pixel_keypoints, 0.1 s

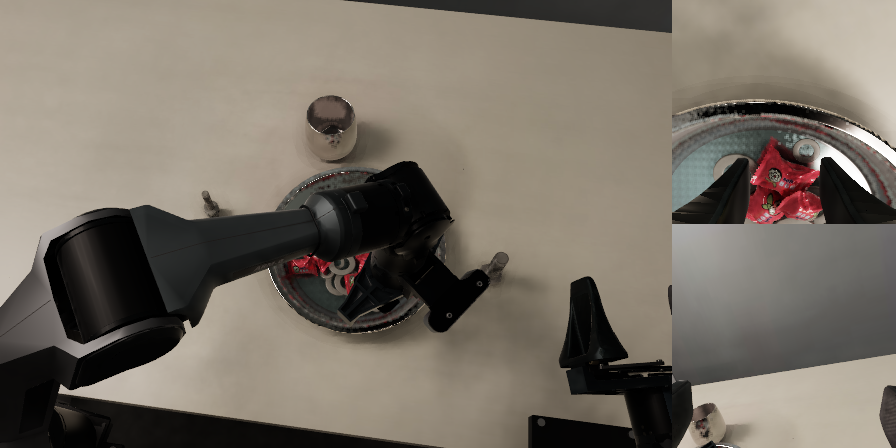R 261 62 514, -7 -92 38, 95 6 31, 100. L 68 78 721, 2 42 91, -71 64 -28, 37. Camera 741, 0 -42 -91

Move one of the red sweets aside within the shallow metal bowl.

R838825500742605500849609500 L556533496533622491561562499
